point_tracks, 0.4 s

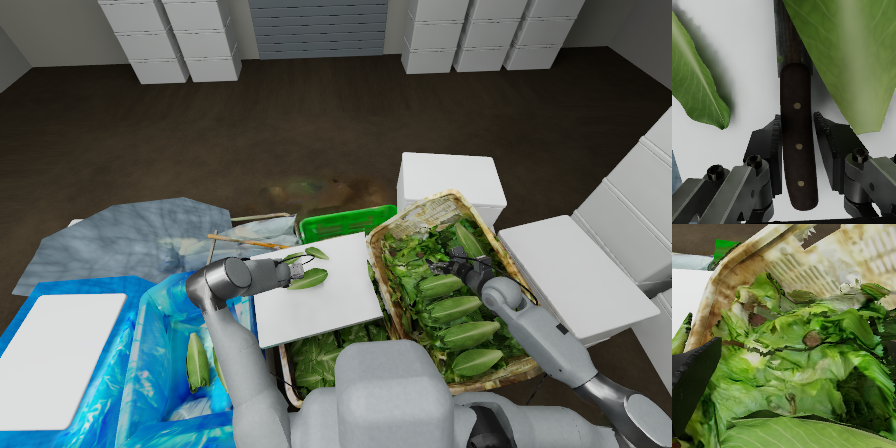R 371 115 1118, -26 -25 93, 94 -28 19, 100. L -215 236 1340, -7 23 97, 21 95 -21, 21. Camera 1622, -1 -62 -78
0: (458.6, 268.0, 1.006)
1: (423.1, 260.4, 1.107)
2: (452.0, 250.5, 1.130)
10: (284.1, 276.1, 1.224)
11: (287.7, 282.5, 1.336)
12: (286.0, 273.2, 1.345)

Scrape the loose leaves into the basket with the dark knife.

10: (288.5, 294.0, 1.178)
11: (291.5, 298.7, 1.290)
12: (290.4, 294.0, 1.295)
